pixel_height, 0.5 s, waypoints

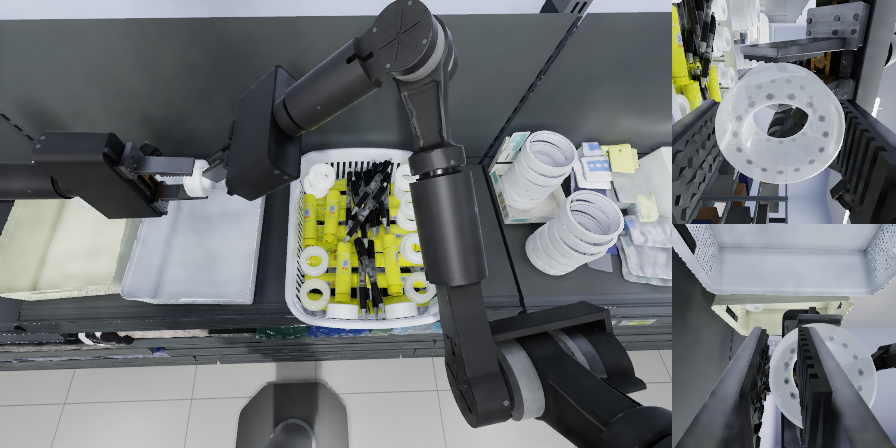R -157 351 258, -77 64 -2, 2 0 -100, 13. L -185 349 238, 100 1 3, 1 -100 1, 48. Camera 554, 1 89 45, 100 -2 0

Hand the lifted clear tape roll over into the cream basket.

R221169203500500500513 L186180205500500501492
